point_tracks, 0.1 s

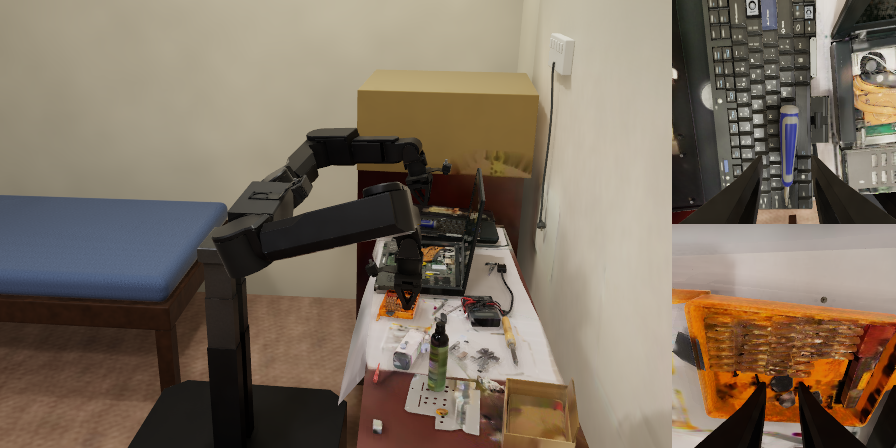R 180 200 1756, 0 94 34, 14 -34 93, 24. L 278 -73 2175, 28 92 29, -27 36 -89, 37. Base. Camera 807, 0 -94 -34
0: (408.9, 259.4, 1.715)
1: (406.9, 307.3, 1.735)
2: (407.8, 299.4, 1.777)
10: (415.6, 164.3, 2.141)
11: (423.7, 203.6, 2.150)
12: (426.6, 197.5, 2.201)
base: (0.000, 0.000, 0.000)

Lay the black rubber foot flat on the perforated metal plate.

0: (408.8, 259.1, 1.715)
1: (406.3, 307.1, 1.735)
2: (407.1, 299.1, 1.777)
10: (415.7, 164.3, 2.141)
11: (423.7, 203.6, 2.150)
12: (426.6, 197.4, 2.201)
